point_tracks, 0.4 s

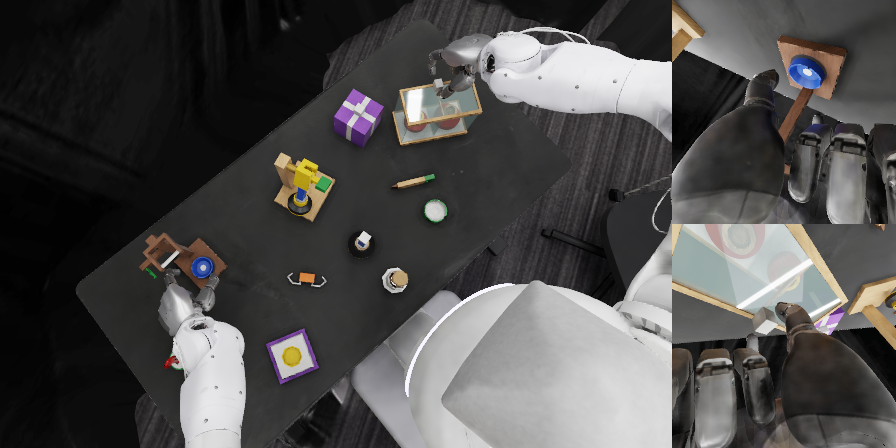R 245 -334 938, -17 23 96, 20 96 -20, 43, tips -48 -71 200, -47 -124 200, -22 -77 98, -3 -78 93, 16 -85 82. L -325 128 924, 1 -31 95, -100 -6 -1, 72, tips -58 53 200, -59 136 199, -28 75 100, -8 77 94, 9 86 86. Camera 996, 0 -19 -98
0: (463.8, 50.2, 0.824)
1: (436.0, 71.6, 0.945)
2: (442.7, 95.1, 0.932)
3: (-0.048, -0.071, 0.200)
4: (-0.047, -0.124, 0.200)
5: (-0.022, -0.077, 0.098)
6: (-0.003, -0.078, 0.093)
7: (0.016, -0.085, 0.082)
10: (176.4, 305.2, 0.810)
11: (177.1, 277.9, 0.923)
12: (216.4, 280.2, 0.924)
13: (-0.058, 0.053, 0.200)
14: (-0.059, 0.136, 0.199)
15: (-0.028, 0.075, 0.100)
16: (-0.008, 0.077, 0.094)
17: (0.009, 0.086, 0.086)

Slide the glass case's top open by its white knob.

0: (462.7, 51.9, 0.827)
1: (437.0, 79.3, 0.945)
2: (439.9, 89.5, 0.940)
3: (-0.043, -0.082, 0.197)
4: (-0.042, -0.109, 0.196)
10: (176.3, 305.1, 0.810)
11: (176.7, 277.8, 0.924)
12: (216.8, 280.1, 0.924)
13: (-0.058, 0.054, 0.200)
14: (-0.059, 0.135, 0.199)
